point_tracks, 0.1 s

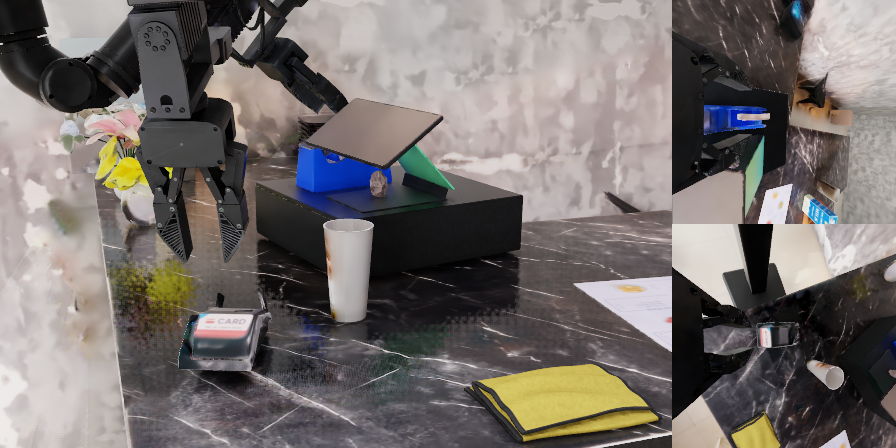R -135 25 871, 5 84 54, 99 2 -11, 39. L -4 -196 1444, 64 56 52, 49 22 -84, 83. Camera 416, -1 -97 -26
0: (190.8, 145.6, 0.806)
1: (179.9, 246.9, 0.874)
2: (234.6, 247.9, 0.868)
10: (287.4, 65.7, 1.381)
11: (348.8, 114.5, 1.400)
12: (319.9, 108.0, 1.487)

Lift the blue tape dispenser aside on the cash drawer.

0: (191.1, 145.6, 0.806)
1: (179.5, 246.9, 0.874)
2: (235.3, 247.9, 0.868)
10: (290.6, 66.5, 1.377)
11: (352.0, 115.3, 1.398)
12: (322.4, 108.9, 1.484)
